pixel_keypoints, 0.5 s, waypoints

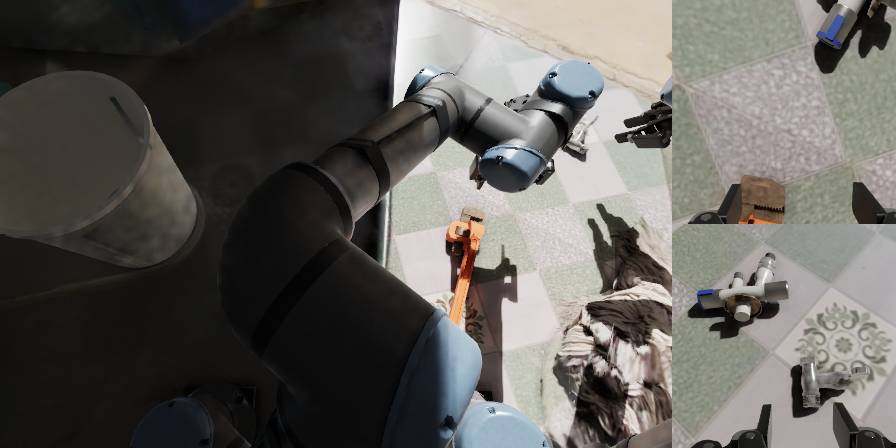R 613 -198 808, -38 3 92, 62 -73 28, 45. L 343 -80 809, 7 36 93, 99 9 -11, 77. Camera 828, -2 -36 -93

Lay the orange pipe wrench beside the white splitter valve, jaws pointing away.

R856334496784373498794346495 L654496457658541460607517465
